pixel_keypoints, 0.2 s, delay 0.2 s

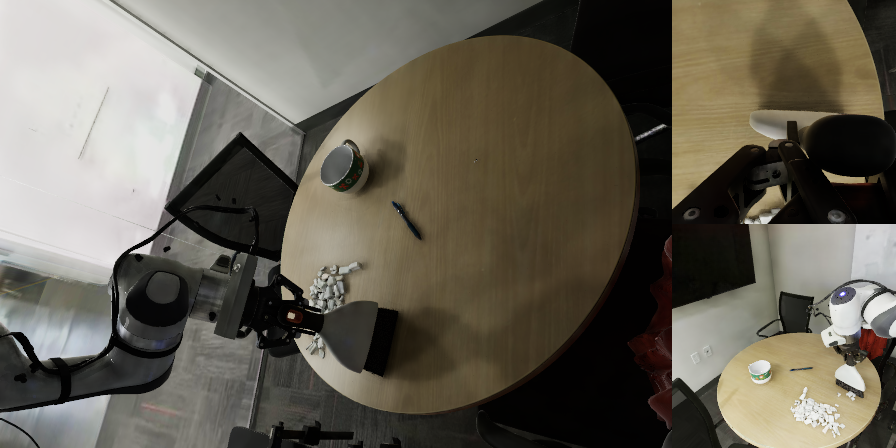R -46 182 805, 91 29 31, -22 94 -25, 39. Camera 757, -68 -36 -64

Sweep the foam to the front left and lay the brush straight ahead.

R388619585446631579444646590
